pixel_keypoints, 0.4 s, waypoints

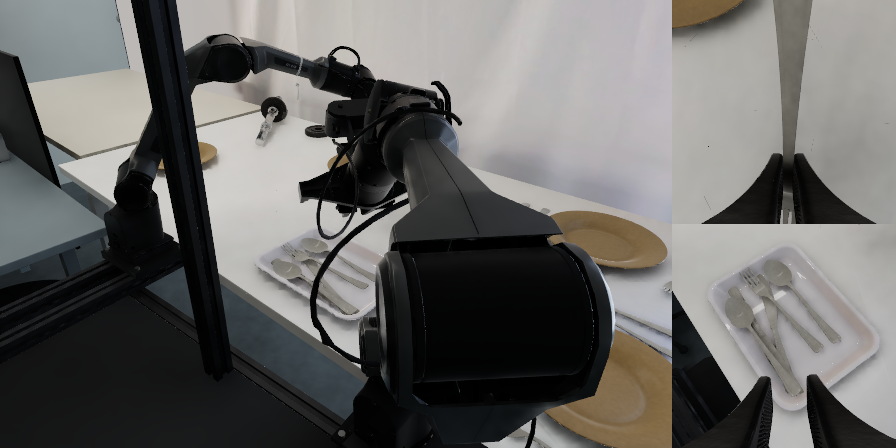R 25 -26 631, -15 33 93, 97 -12 20, 20. L 98 -112 1030, 25 66 71, 91 10 -41, 6. Camera 510, 0 -87 -49

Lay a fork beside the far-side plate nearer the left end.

R538414500502474499534470501 L546367585563417586556414585
